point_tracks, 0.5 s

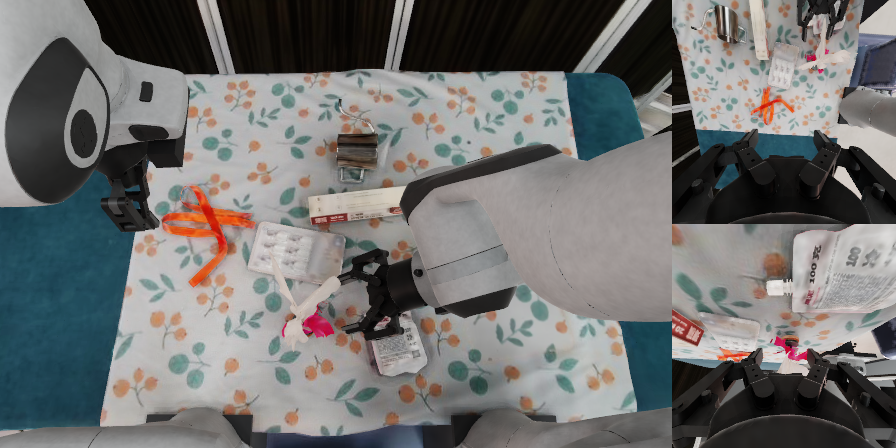R 17 134 767, -76 34 56, 15 92 -36, 70. L -228 -43 575, -1 38 92, 4 92 -38, 85. Camera 827, 2 -37 -93
0: (406.6, 285.2, 0.700)
1: (341.9, 278.3, 0.784)
2: (350.3, 331.5, 0.751)
10: (112.2, 135.8, 0.465)
11: (149.2, 228.5, 0.555)
12: (158.4, 153.5, 0.596)

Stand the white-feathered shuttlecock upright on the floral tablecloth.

0: (409.8, 290.0, 0.690)
1: (342.9, 283.8, 0.771)
2: (352.1, 338.0, 0.737)
